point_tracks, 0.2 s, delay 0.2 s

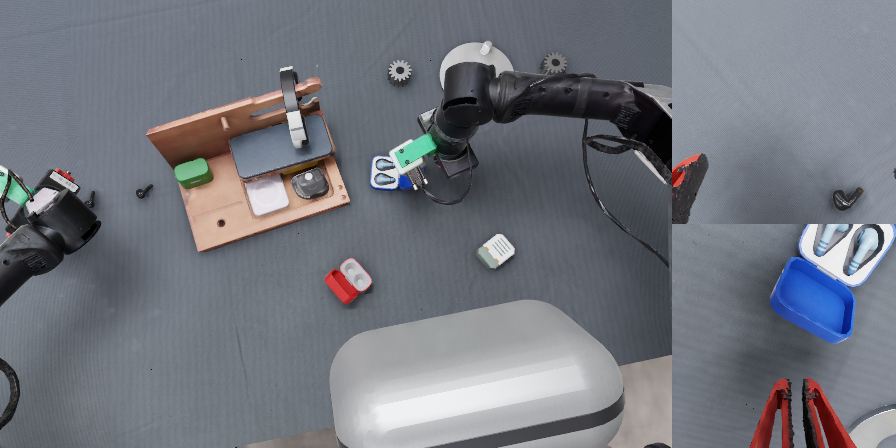R 170 -104 991, 0 24 97, -42 -88 21, 5. L -471 -33 957, -57 -15 81, 51 -84 21, 98. Camera 1024, 0 -25 -97
0: (454.6, 131.5, 0.874)
1: (443.8, 166.4, 0.988)
2: (437.0, 153.5, 0.993)
10: (50.5, 213.3, 0.860)
11: (58.9, 172.4, 0.969)
12: (12.9, 234.9, 0.945)

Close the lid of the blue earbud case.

0: (450.7, 136.5, 0.894)
1: (440.4, 170.2, 1.008)
2: (434.9, 159.9, 1.013)
10: (50.4, 213.4, 0.859)
11: (58.8, 172.4, 0.969)
12: (12.7, 235.2, 0.944)
